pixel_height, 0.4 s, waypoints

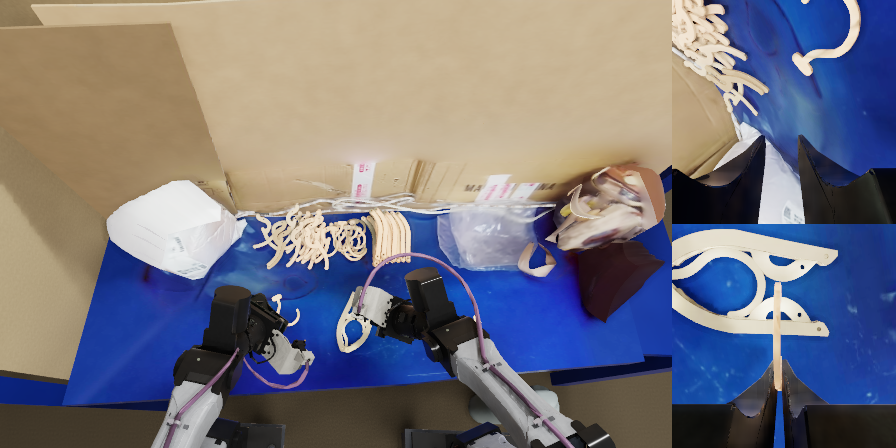R 114 882 190, -57 77 29, 28 -15 95, 2. L -141 841 213, 34 78 53, -41 63 -66, 22. Camera 921, 1 91 42, 100 -1 0

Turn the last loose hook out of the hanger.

R407319075462536529498 L261303080501500500501
